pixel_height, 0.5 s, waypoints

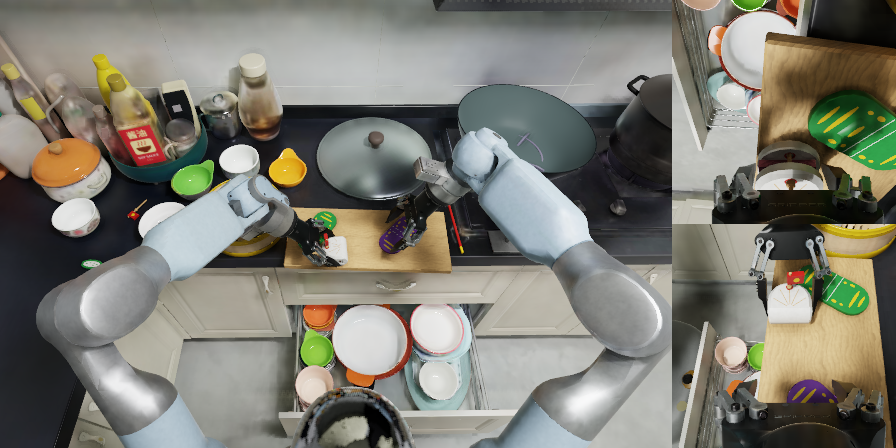R 129 802 532, -47 88 -2, -5 0 100, 82. L 4 863 523, 64 77 5, -8 0 100, 72. Camera 891, 0 82 58, 100 0 0

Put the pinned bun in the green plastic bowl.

R390236089500500500501 L338253028501501499453
